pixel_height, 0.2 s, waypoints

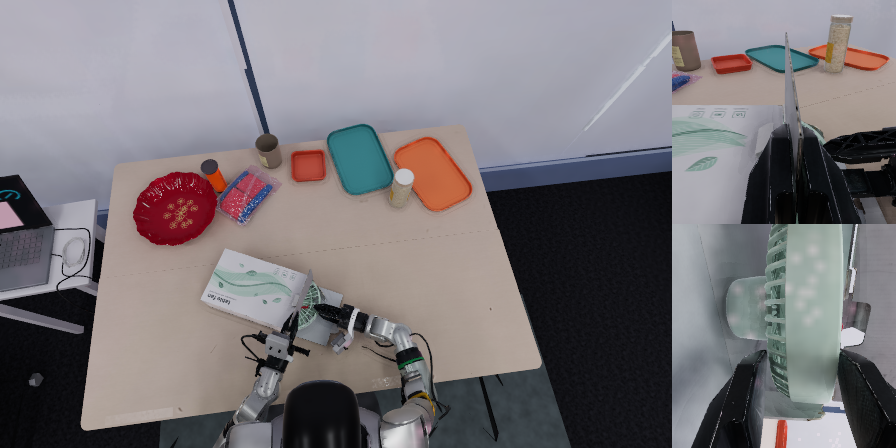R -61 1014 208, -94 12 31, -11 -99 4, 37. L -112 937 179, 32 6 95, 95 -1 -32, 1. Camera 1076, -1 91 41, 100 1 0

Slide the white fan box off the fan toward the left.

R319310062500500500463 L295315139500500500499
